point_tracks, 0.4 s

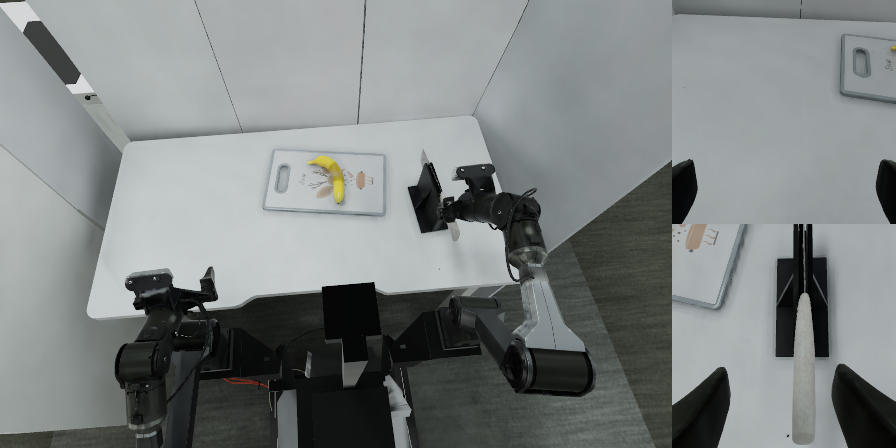R 274 -41 838, -15 -8 98, 98 -15 14, 56. L -314 108 756, -6 -48 87, 99 -12 0, 100. Camera 942, -2 -45 -89
0: (483.1, 208.1, 0.719)
1: (438.9, 208.5, 0.832)
2: (469.6, 203.8, 0.843)
10: (165.7, 316.3, 0.651)
11: (214.2, 272.3, 0.756)
12: (157.2, 279.3, 0.756)

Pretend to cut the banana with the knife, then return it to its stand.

0: (482.9, 201.3, 0.734)
1: (440.5, 203.8, 0.848)
2: (470.8, 199.9, 0.857)
